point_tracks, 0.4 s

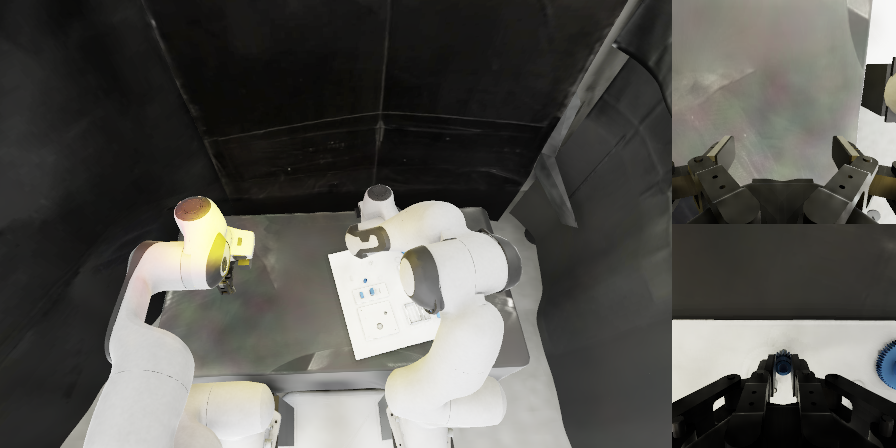R 128 82 1307, 2 52 85, 97 -22 12, 14. L -278 137 991, 0 51 86, 3 86 -51, 85. Camera 1222, -2 -52 -85
0: (374.1, 230.0, 1.204)
1: (367.1, 248.1, 1.305)
2: (376.2, 245.9, 1.309)
10: (221.8, 255.0, 0.888)
11: (231.4, 292.9, 0.964)
12: (236.0, 257.0, 1.018)

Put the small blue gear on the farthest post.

0: (373.8, 230.8, 1.210)
1: (369.1, 248.5, 1.311)
2: (374.4, 247.2, 1.313)
